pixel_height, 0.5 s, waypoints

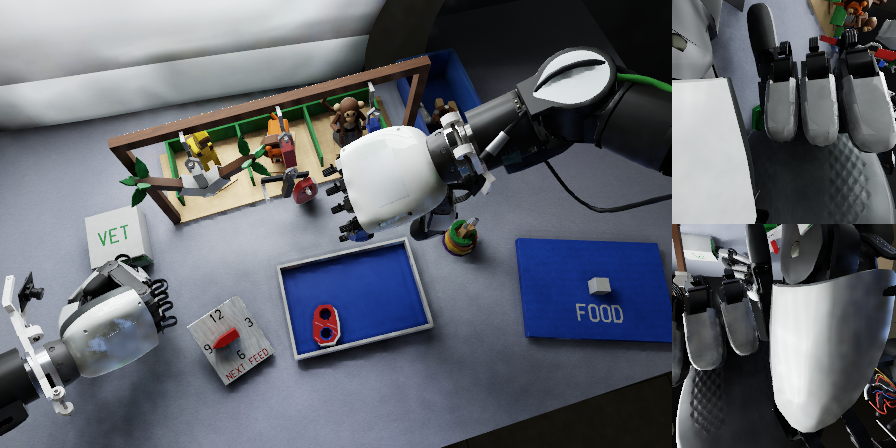R 64 522 200, 1 97 -26, 100 1 6, 42, tips 22 108 81, 26 43 89, 23 74 8, 41 72 -2, 58 70 -13. L -284 604 163, -16 87 47, 95 1 31, 29, tips 35 -100 70, 36 -49 77, 15 -76 6, 30 -74 -6, 46 -72 -18. Camera 636, 0 93 37, 100 0 0

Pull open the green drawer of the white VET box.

R391231113500500500499 L122279022500500501504t500501500i500498500r500500500
